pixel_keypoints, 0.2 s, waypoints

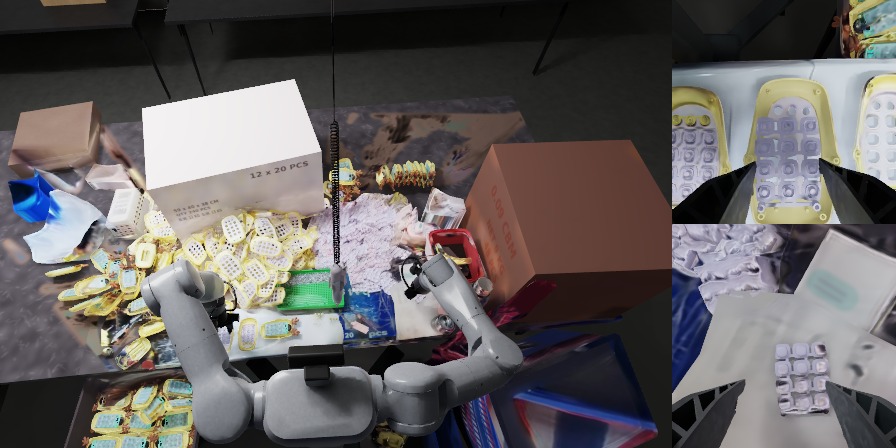R 290 248 1448, -12 40 91, 83 -47 31, 55. L -394 377 1380, 2 72 70, -100 7 -5, 43. Camera 1407, 0 -53 -85

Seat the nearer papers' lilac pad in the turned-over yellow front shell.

R591586502572608501589589503 L380632501380661501395659501
